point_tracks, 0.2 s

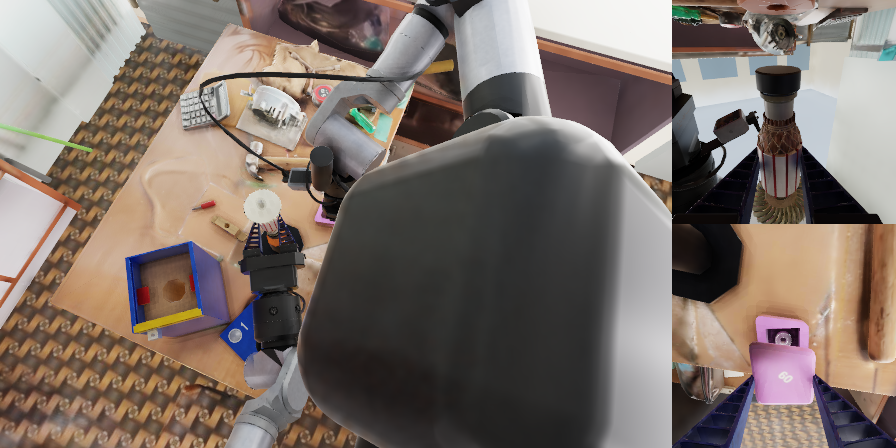R 7 -42 874, -9 30 95, 18 -93 31, 59. L -133 -12 747, -14 -94 32, -99 13 -4, 38. Camera 889, 0 -32 -95
0: (344.8, 184.7, 0.760)
1: (336.0, 221.5, 0.862)
2: (342.1, 190.1, 0.886)
10: (273.5, 278.0, 0.709)
11: (253.4, 219.9, 0.746)
12: (283.1, 216.0, 0.749)

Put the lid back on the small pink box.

0: (338.3, 188.6, 0.782)
1: (332.2, 215.8, 0.890)
2: (335.1, 201.2, 0.902)
10: (273.5, 278.0, 0.709)
11: (263.2, 218.7, 0.747)
12: (273.3, 217.4, 0.748)
